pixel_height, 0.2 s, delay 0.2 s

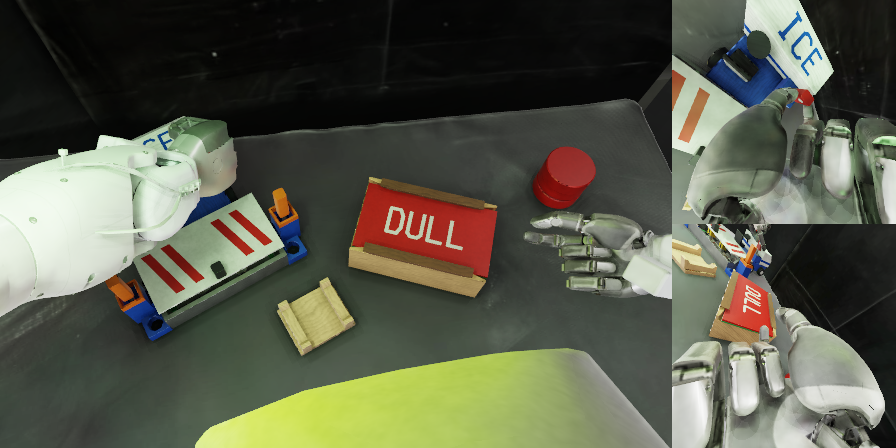R 269 651 312, -96 4 26, -2 -100 8, 26, tips -47 -76 198, -44 -110 198, -25 -78 96, -5 -80 91, 14 -87 81. L -206 656 430, -44 64 62, 80 -2 60, 18, tips -44 81 194, -44 108 194, -26 76 99, -5 79 94, 13 84 83. Camera 784, 0 90 44, 100 0 0

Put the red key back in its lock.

R535230133500500500501t500500500i500500500r500500500 L196161122500500500482t500500500i500500500r500500500
